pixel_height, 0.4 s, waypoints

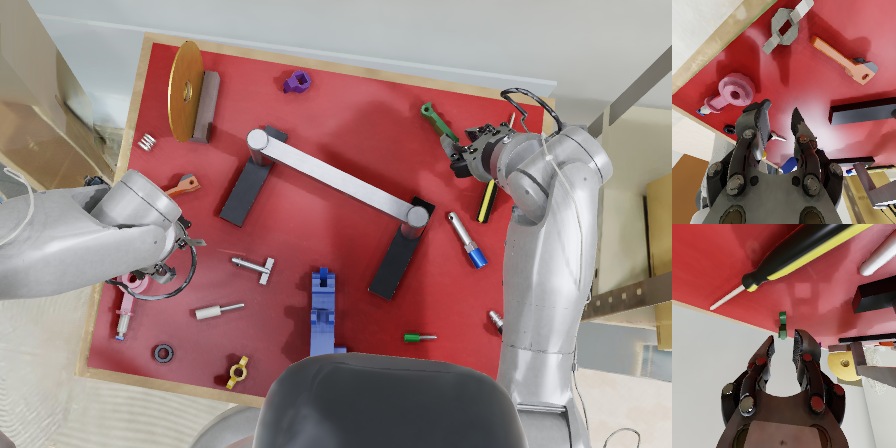R 175 1204 318, -32 86 39, -77 0 -64, 26. L -229 1212 165, 0 100 0, 62 0 78, 25. Camera 1255, 0 99 17, 100 0 0

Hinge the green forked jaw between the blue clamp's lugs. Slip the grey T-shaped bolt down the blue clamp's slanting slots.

R462143052500500500500 L179253045500493500499
